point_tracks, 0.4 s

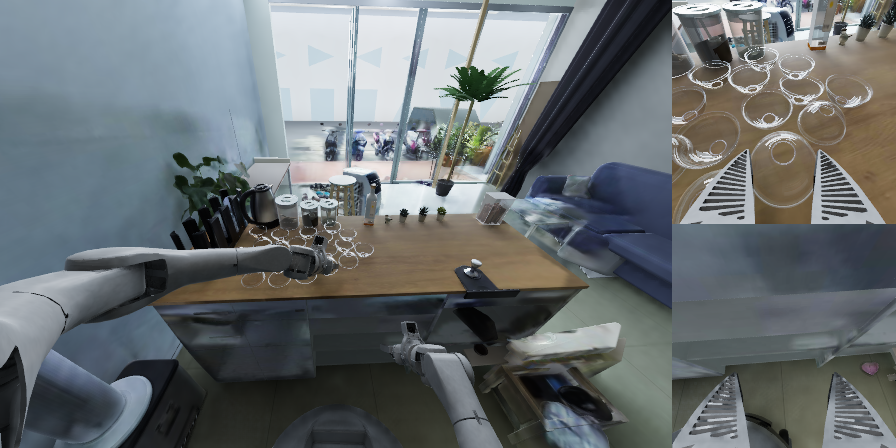R 251 503 788, 1 45 89, 100 3 -3, 119. L -37 174 840, 18 22 96, 96 16 -22, 85. Base. Camera 657, 1 -84 -55
0: (406.8, 351.5, 0.680)
1: (380.3, 346.5, 0.790)
2: (414.7, 348.2, 0.786)
10: (320.2, 263.4, 0.725)
11: (339.1, 266.6, 0.828)
12: (316.1, 261.7, 0.851)
base: (0.000, 0.000, 0.000)

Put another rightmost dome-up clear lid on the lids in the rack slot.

10: (309.0, 251.1, 0.675)
11: (330.7, 256.2, 0.778)
12: (306.5, 251.3, 0.801)
